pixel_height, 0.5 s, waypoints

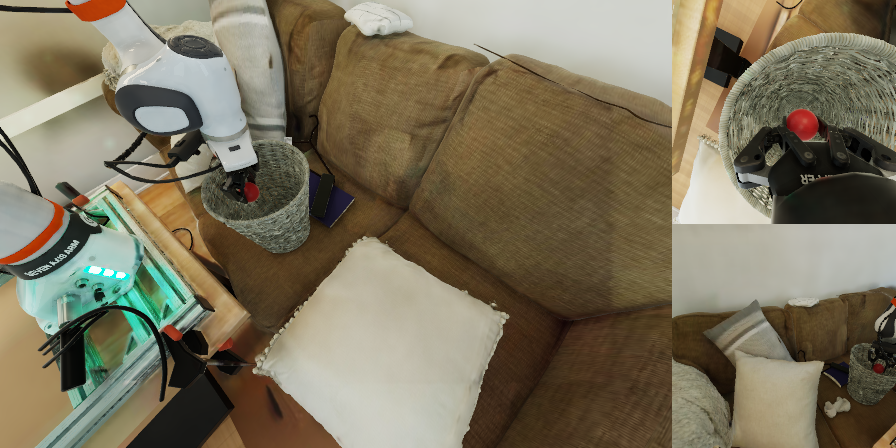R -289 490 387, -20 98 -3, 28 9 96, 54. Camera 719, -9 87 49, 99 10 0

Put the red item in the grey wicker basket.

R266212119502495502459
